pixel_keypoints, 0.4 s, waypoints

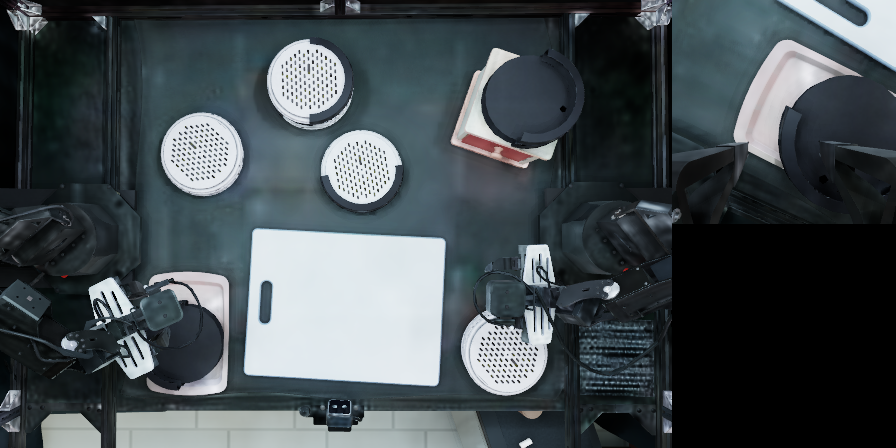R 269 108 788, -42 5 91, 0 100 -5, 50. L -307 150 778, 21 -6 98, 44 90 -4, 60. Camera 867, -1 -3 -100

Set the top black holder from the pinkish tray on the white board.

R714607507656562506657627508 L283662545339664539318599538
